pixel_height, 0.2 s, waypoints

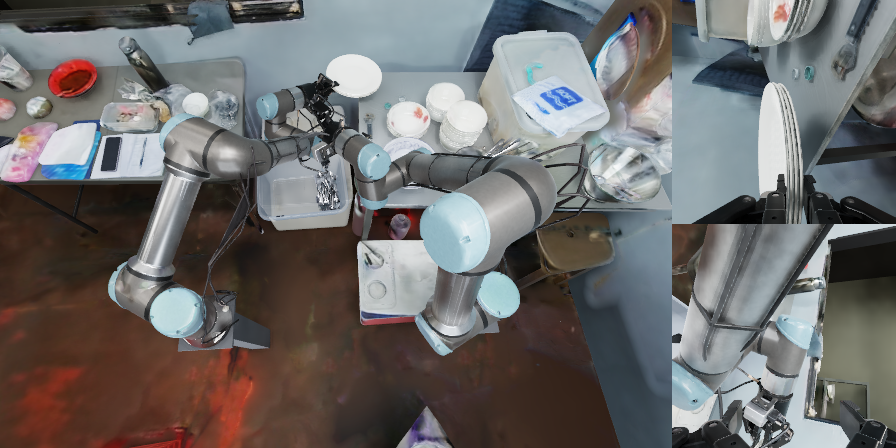R -68 816 671, -52 40 76, -23 -92 33, 87. L -12 976 957, 72 33 61, -26 94 -21, 18. Camera 1076, -1 92 38, 100 1 0

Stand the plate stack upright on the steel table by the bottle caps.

R315120261500500501501 L356088069502504497482
